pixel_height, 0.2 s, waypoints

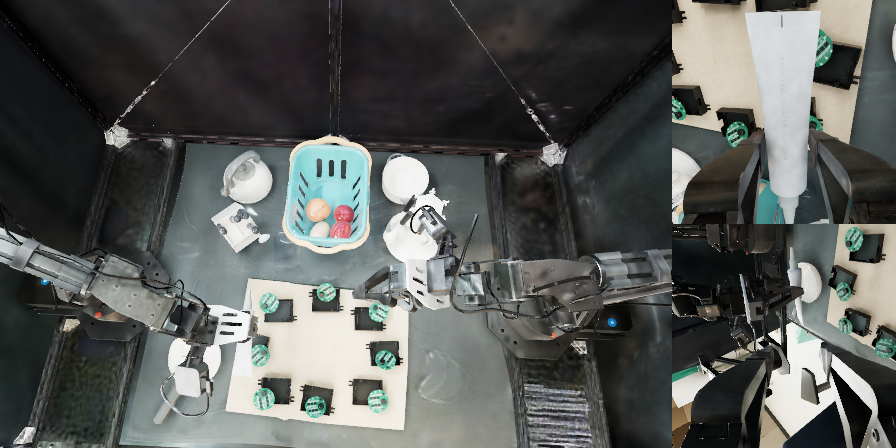R 52 623 112, -82 57 3, 57 82 -3, 33. L -165 793 75, 36 93 -6, -93 36 9, 29. Camera 959, 1 94 34, 100 -1 0

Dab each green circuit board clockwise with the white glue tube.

R366295336500500500499 L254328188490479492484
